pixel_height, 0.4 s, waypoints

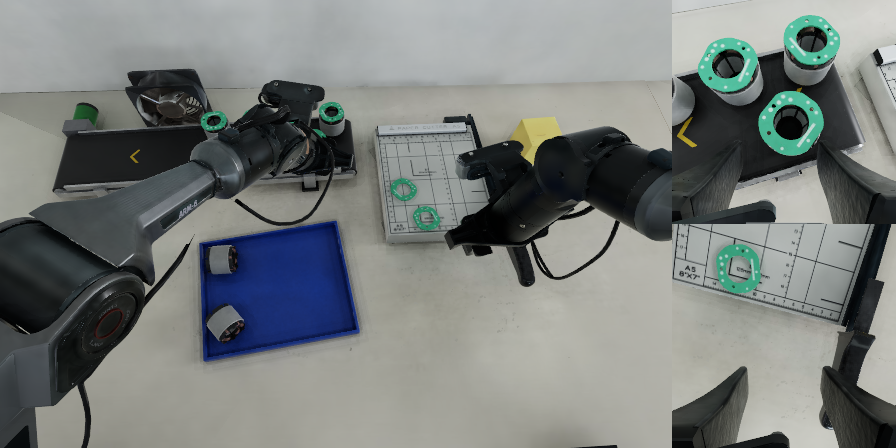R 213 523 245, -4 99 11, 96 0 29, 53. L -49 547 411, 11 84 54, 98 1 -21, 55. Camera 589, 0 89 46, 100 0 0

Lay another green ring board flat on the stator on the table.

R488240066500500500500 L298166075500513509501
